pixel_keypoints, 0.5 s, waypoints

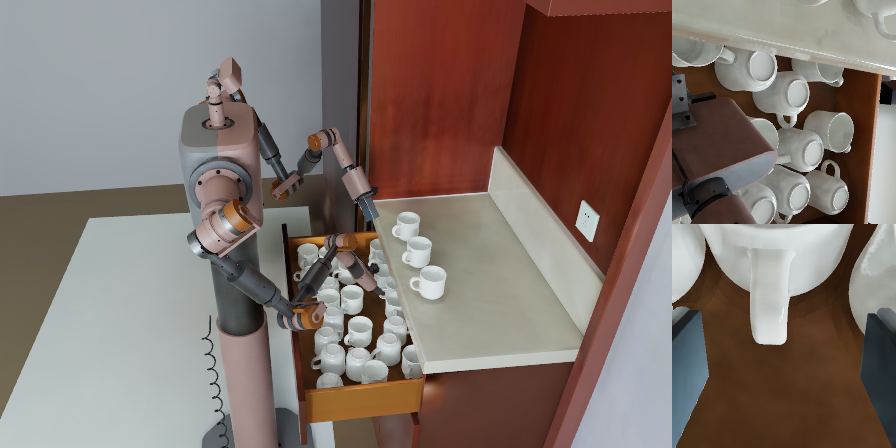R 140 220 2065, 54 55 64, 36 53 -77, 46. L 116 -27 1926, 43 90 -1, 17 -9 -98, 78. Camera 1440, 0 -83 -56

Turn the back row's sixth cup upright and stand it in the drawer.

R531623399539628415559653406 L520439498539486499532491499
